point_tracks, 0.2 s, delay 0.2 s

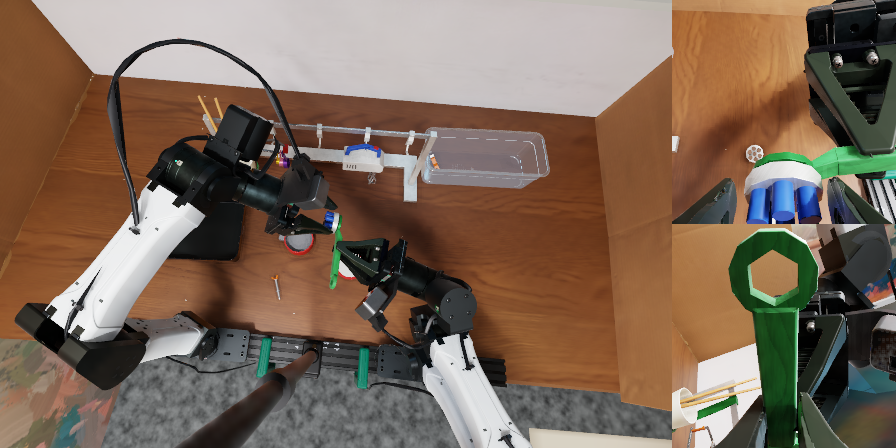R 10 40 558, -91 -39 -14, 32 -47 -82, 13. L -15 -9 566, 85 34 40, -18 90 -39, 41. Camera 871, 1 -34 -94
0: (406.4, 275.1, 0.574)
1: (338.9, 252.5, 0.571)
2: (345.6, 244.4, 0.544)
10: (259.6, 191.6, 0.518)
11: (323.5, 235.7, 0.554)
12: (330.5, 202.8, 0.578)

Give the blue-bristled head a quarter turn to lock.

0: (406.4, 275.1, 0.574)
1: (340.1, 251.1, 0.566)
2: (344.2, 246.2, 0.550)
10: (261.5, 194.0, 0.526)
11: (323.8, 237.5, 0.563)
12: (330.4, 206.0, 0.587)
